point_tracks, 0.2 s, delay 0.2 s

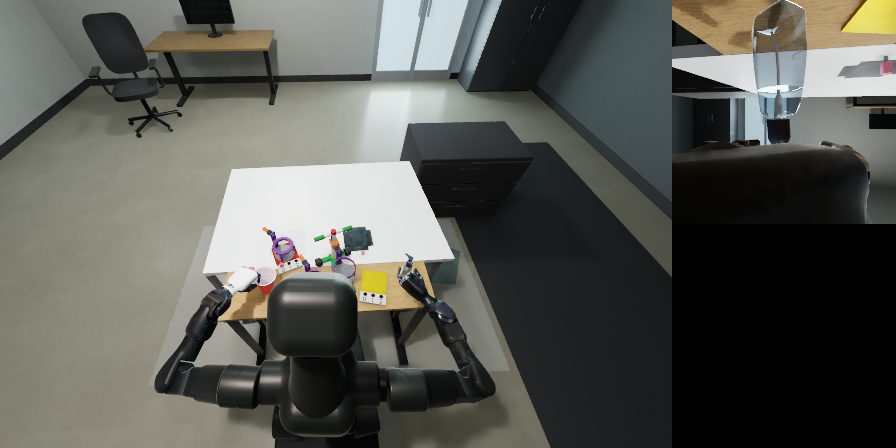R 312 197 1129, 9 -51 85, -100 -8 6, 57, tips -55 85 167, -60 158 180, -50 91 113, -69 94 108, -86 95 101. L -325 248 1104, 12 47 87, 51 -78 36, 5, tips -4 123 149, -3 155 158, 16 107 102, 27 112 103, 43 113 105. Camera 1141, 0 -63 -78
0: (413.5, 290.7, 1.026)
1: (418.1, 271.0, 1.126)
2: (400.0, 269.4, 1.131)
3: (-0.055, 0.085, 0.167)
4: (-0.060, 0.158, 0.180)
5: (-0.050, 0.091, 0.113)
6: (-0.069, 0.094, 0.108)
7: (-0.086, 0.095, 0.101)
10: (246.3, 274.6, 1.000)
11: (260.0, 280.8, 1.109)
12: (256.3, 286.0, 1.100)
13: (-0.004, 0.123, 0.149)
14: (-0.003, 0.155, 0.158)
15: (0.016, 0.107, 0.102)
16: (0.027, 0.112, 0.103)
17: (0.043, 0.113, 0.105)

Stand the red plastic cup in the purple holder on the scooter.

0: (413.4, 290.6, 1.026)
1: (418.7, 271.0, 1.126)
2: (399.3, 269.3, 1.131)
3: (-0.055, 0.086, 0.167)
4: (-0.060, 0.157, 0.180)
10: (253.7, 270.9, 0.977)
11: (267.7, 278.1, 1.085)
12: (264.1, 282.4, 1.078)
